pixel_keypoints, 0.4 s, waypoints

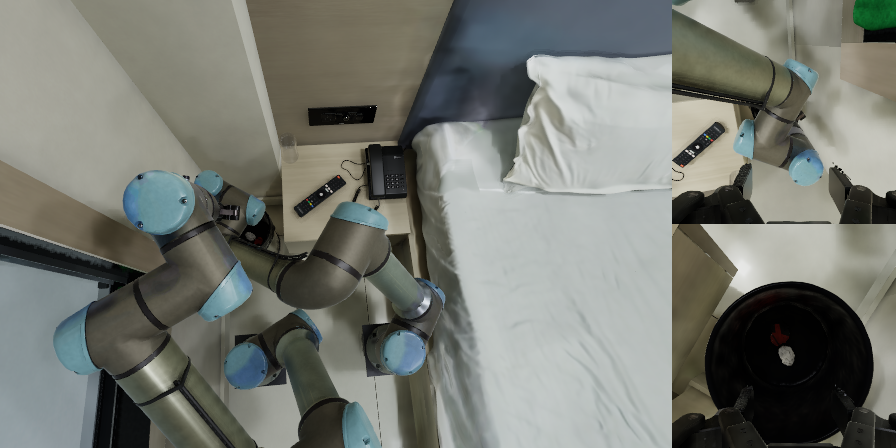R -354 -19 1231, -3 30 95, -81 55 -20, 66. L -261 -25 708, -18 0 98, -98 -7 -18, 65. Camera 1568, 3 -29 -96

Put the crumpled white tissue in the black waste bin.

R393475492411483492392501494 L361478500350480499397484501
